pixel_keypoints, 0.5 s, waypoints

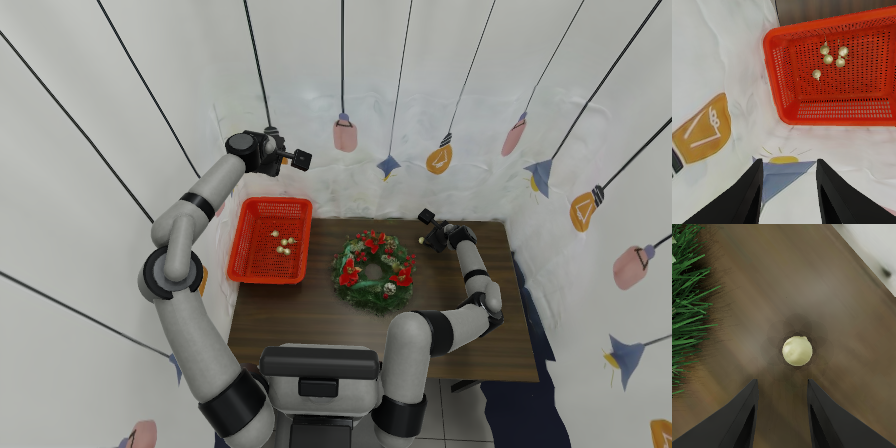R 329 59 1340, -32 21 92, 68 -63 38, 31. L -166 -147 999, 2 27 96, -22 94 -25, 33. Camera 1244, -1 -51 -86

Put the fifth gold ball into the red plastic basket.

R606513530582531527592515529 L429386500435433499441402501
